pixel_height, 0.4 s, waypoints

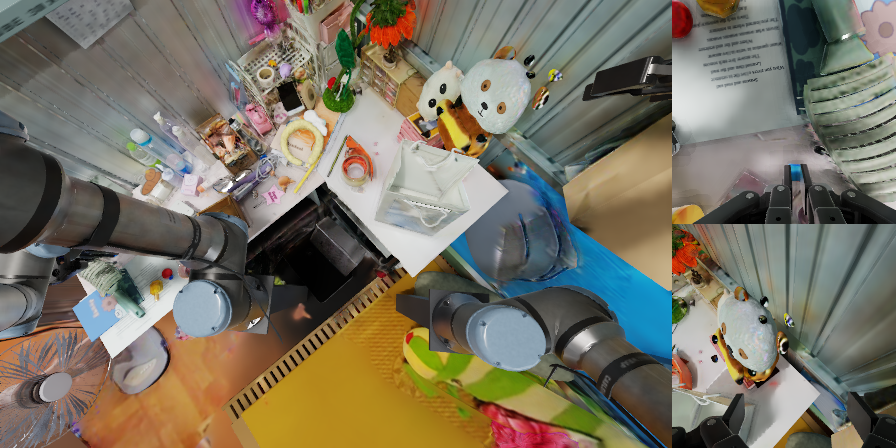R 387 332 266, 3 88 48, 100 0 -8, 87. L -724 730 93, 1 100 0, -85 1 -53, 11. Camera 735, -6 97 23, 100 6 0

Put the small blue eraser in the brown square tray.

L151230055504448499489
